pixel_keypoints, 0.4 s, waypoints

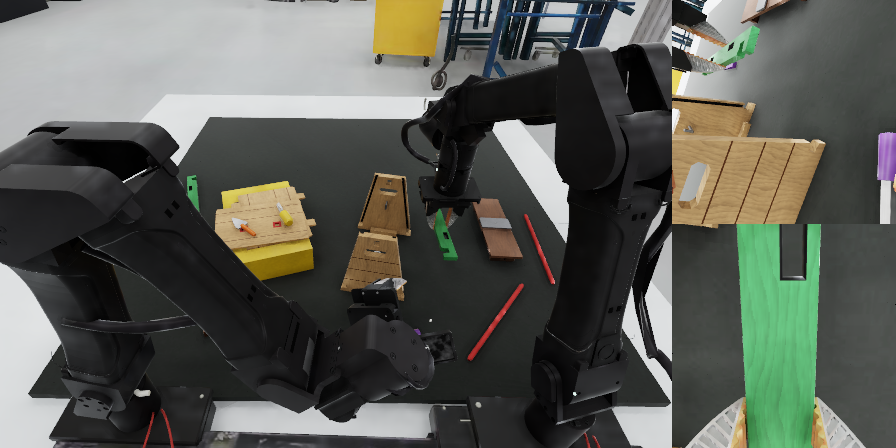R 206 -3 717, 1 73 69, 100 1 -3, 23. L 99 132 525, 55 -24 80, 25 96 11, 90. Camera 563, 0 -76 -65

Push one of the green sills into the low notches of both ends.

R609457488592521503602523501 L530720510577689516556586497
